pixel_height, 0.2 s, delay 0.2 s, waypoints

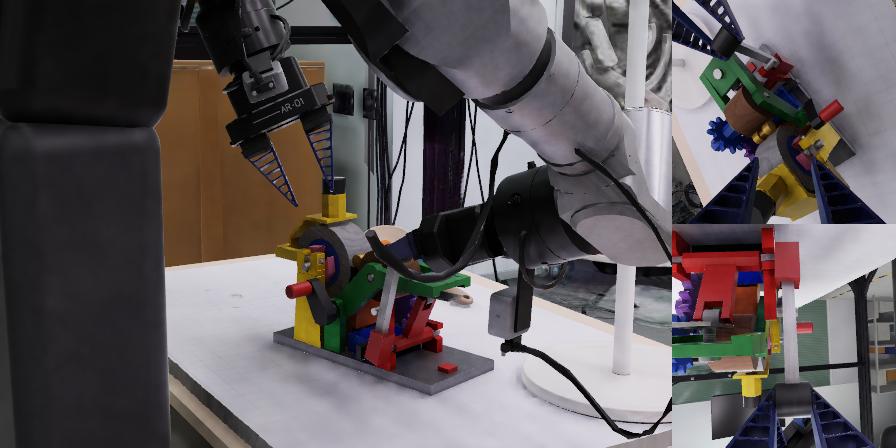R 61 238 980, -65 41 64, -70 1 -71, 26. L -28 189 1075, 39 89 -23, -92 39 -6, 42. Camera 385, 0 21 98, 100 0 0

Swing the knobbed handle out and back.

R395253147501500500474 L295196189500509494502
